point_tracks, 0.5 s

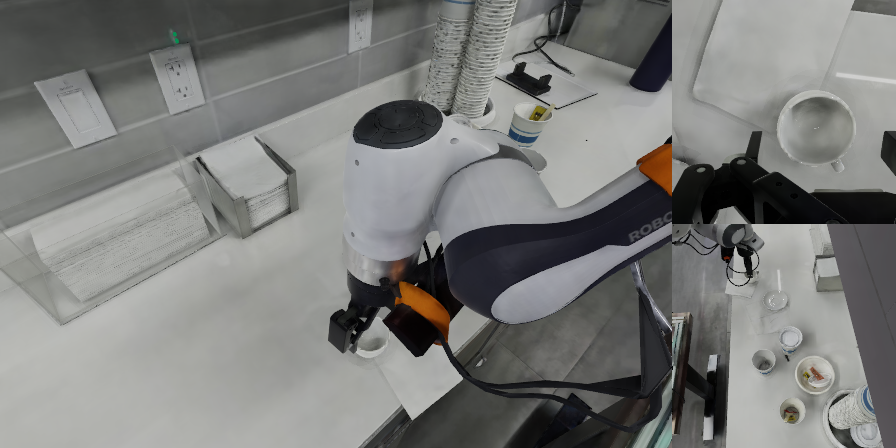R 51 153 544, 0 68 73, -69 53 -49, 86. Camera 574, 1 -68 -73
0: (376.7, 280.5, 0.457)
1: (392.3, 303.7, 0.571)
2: (346.2, 351.5, 0.518)

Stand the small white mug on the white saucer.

0: (376.8, 291.1, 0.476)
1: (390.9, 311.9, 0.590)
2: (346.6, 358.2, 0.537)
